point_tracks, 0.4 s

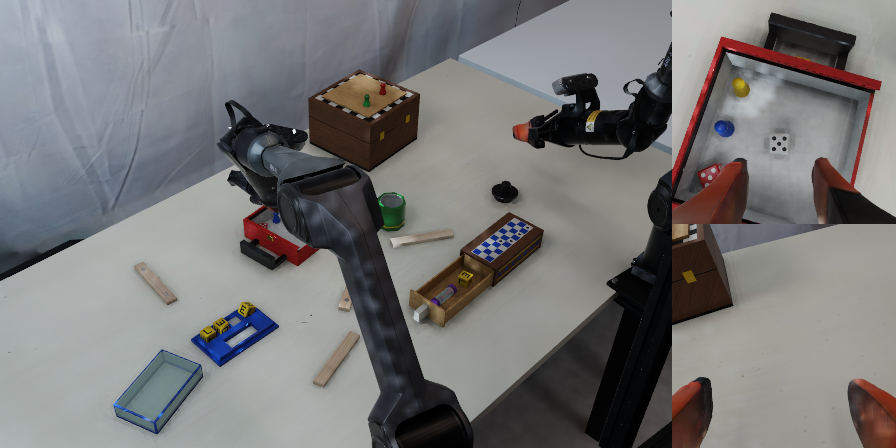R 361 -174 1425, -56 -9 82, 82 -19 54, 71. L -78 -29 1297, 21 39 90, 92 24 -32, 34. Camera 870, 0 -78 -63
0: (589.9, 127.1, 1.326)
1: (517.8, 131.2, 1.400)
2: (552.1, 125.2, 1.449)
10: (267.5, 174.2, 1.190)
11: (303.3, 210.5, 1.288)
12: (274.2, 202.9, 1.306)

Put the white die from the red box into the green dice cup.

0: (589.9, 127.1, 1.326)
1: (517.6, 131.3, 1.400)
2: (552.3, 125.2, 1.449)
10: (270.0, 176.8, 1.197)
11: (305.6, 213.0, 1.296)
12: (276.2, 205.1, 1.313)
